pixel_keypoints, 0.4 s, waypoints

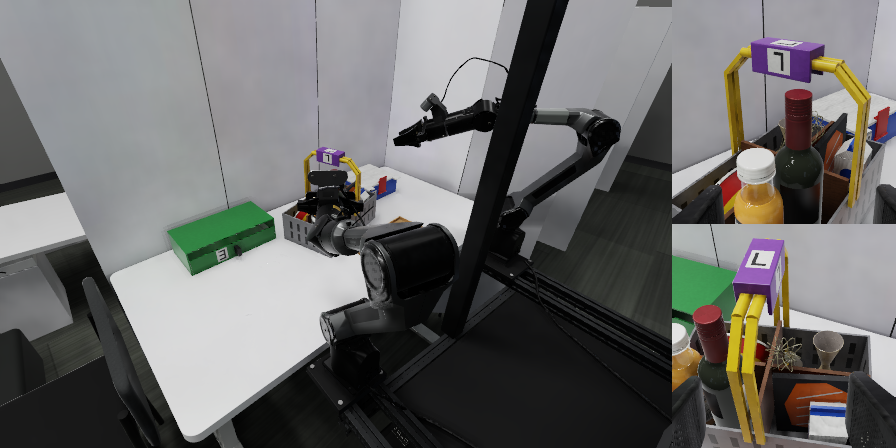R 184 -244 953, -86 13 50, 38 -48 79, 56. L -12 -71 810, 0 -43 90, 100 0 0, 59. Camera 662, 0 -84 -54

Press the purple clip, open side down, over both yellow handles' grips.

R622371507574389495580376503 L494486500512456500477456500
